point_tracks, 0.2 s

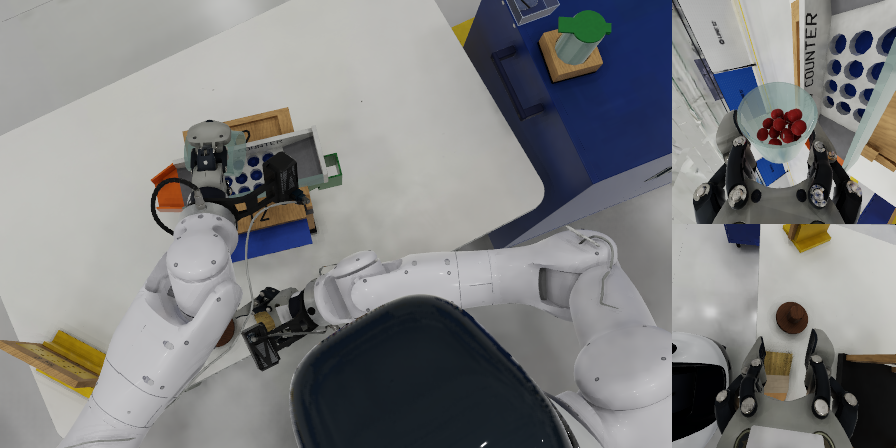R -146 174 1209, -79 31 53, -42 -90 -9, 55. L -177 -109 1030, -6 -71 70, 3 70 71, 75. Camera 1299, 0 -20 -98
0: (304.7, 308.3, 1.146)
1: (260.2, 345.2, 1.213)
2: (241.4, 305.9, 1.206)
10: (209.1, 206.0, 0.946)
11: (219.6, 173.5, 1.064)
12: (209.4, 123.0, 0.996)

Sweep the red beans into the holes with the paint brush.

0: (311.0, 302.3, 1.149)
1: (270.6, 341.2, 1.219)
2: (246.6, 306.1, 1.205)
10: (213.6, 207.4, 0.947)
11: (218.2, 163.9, 1.050)
12: (214.1, 135.1, 1.011)
